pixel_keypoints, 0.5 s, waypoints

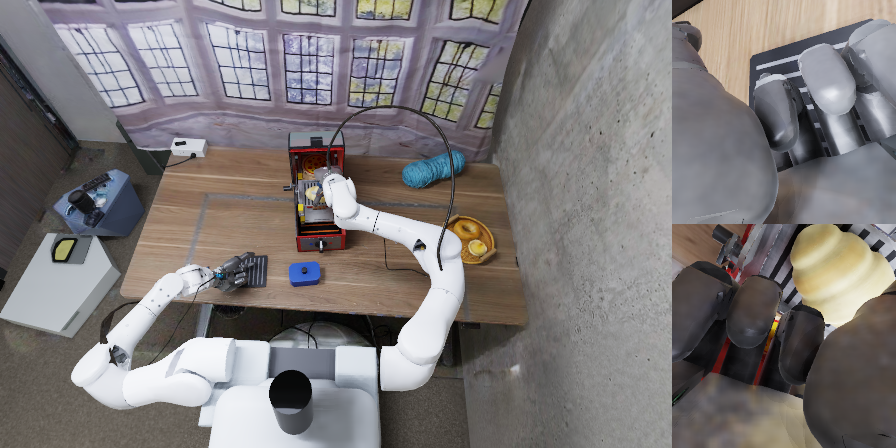R -54 -108 1374, -2 51 86, -10 86 -51, 90, tips -58 -115 236, -57 -223 236, -15 -137 142, 7 -135 145, 23 -142 130. L -299 131 1403, 84 -33 43, -17 58 79, 53, tips -42 132 233, -41 197 234, -12 139 145, 10 140 147, 28 145 133. Camera 1350, 2 -52 -86

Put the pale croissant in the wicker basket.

R484425504485449491484464516t508481502i508523503r500500500 L385575504417564506418546501t500501500i500500500m500500500
